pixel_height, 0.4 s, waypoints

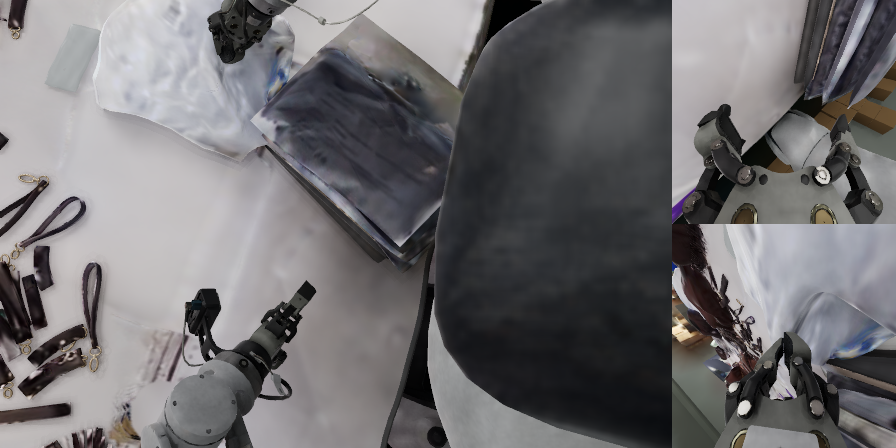R -193 787 469, -60 79 -12, 78 61 16, 0. L -65 810 38, 40 74 55, 44 -67 60, 120. Camera 944, 0 98 21, 100 0 0

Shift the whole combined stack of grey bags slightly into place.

R202064141500500499500 L293314134500500500501
